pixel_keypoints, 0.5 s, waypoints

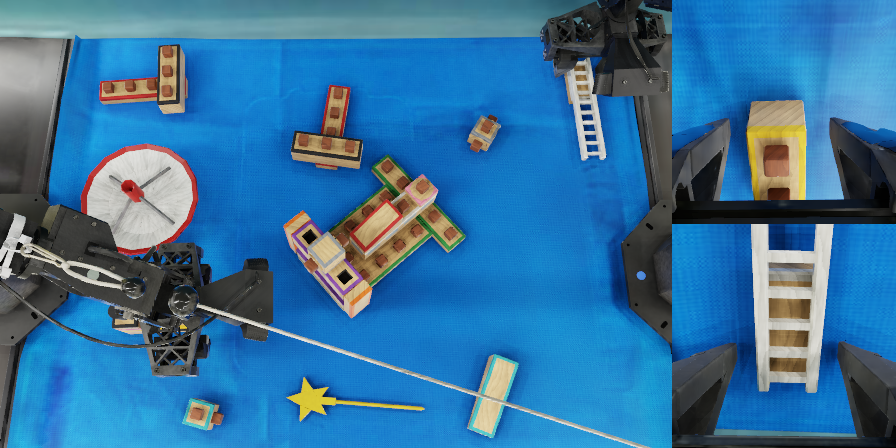R 358 -228 872, 4 29 96, -100 4 3, 55. L -180 120 765, 4 30 95, 3 95 -30, 54. Camera 791, -2 -30 -95

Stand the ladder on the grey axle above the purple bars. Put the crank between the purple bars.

R773195500764268500717271500 L330616509356685508359595508
